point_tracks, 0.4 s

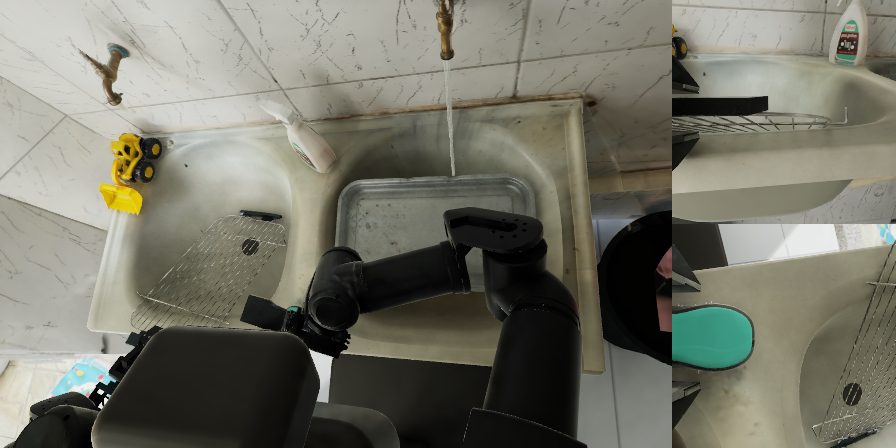R -59 208 871, -13 15 98, 32 -93 19, 68. L -409 260 962, 41 -75 52, 21 63 75, 29. Camera 867, -29 -28 -91
0: (311.9, 328.3, 0.753)
1: (301.0, 343.3, 0.863)
2: (314.7, 302.8, 0.879)
10: (125.4, 384.7, 0.900)
11: (165.6, 340.0, 0.980)
12: (154.4, 331.0, 0.944)

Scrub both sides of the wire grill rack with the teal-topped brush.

0: (312.9, 329.2, 0.725)
1: (301.0, 346.3, 0.834)
2: (316.2, 301.2, 0.851)
10: (116.7, 395.3, 0.883)
11: (159.1, 349.4, 0.965)
12: (146.0, 339.7, 0.925)
